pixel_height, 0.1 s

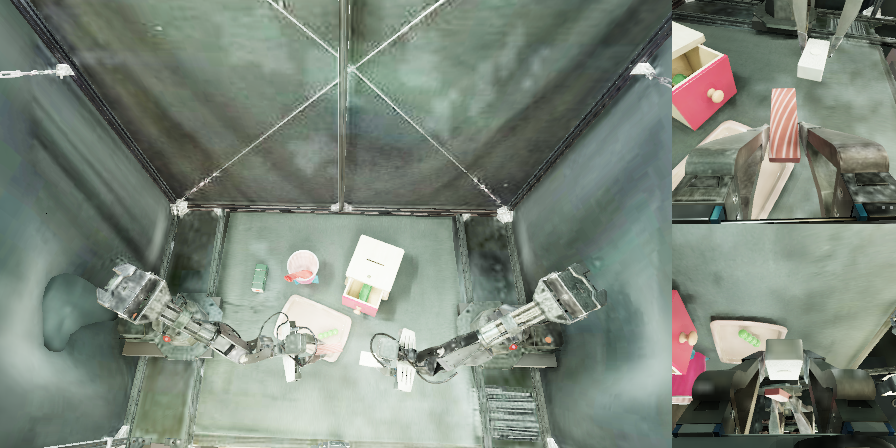R 119 1106 119, -62 78 6, -17 -5 -98, 33. L -41 1092 148, 88 47 10, 14 -5 -99, 24. Camera 1237, 0 90 44, 100 0 0

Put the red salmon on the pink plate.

R379355140494515499488 L314343120499488502489
